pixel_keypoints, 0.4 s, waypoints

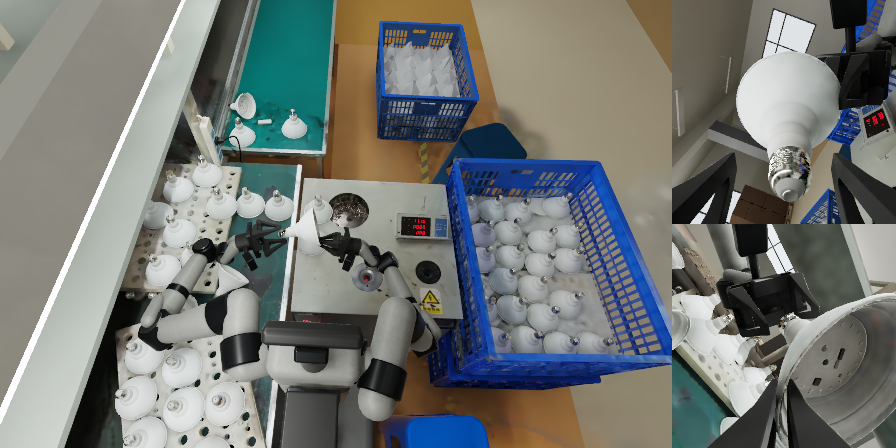R -56 55 1184, -97 -15 -20, 23 -83 -50, 6. L -170 34 1153, 98 -20 -5, 18 73 66, 60. Camera 1354, 2 -51 -86

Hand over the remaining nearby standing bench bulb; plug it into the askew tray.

R526531487487535493488529495 L397532502439535507429504502
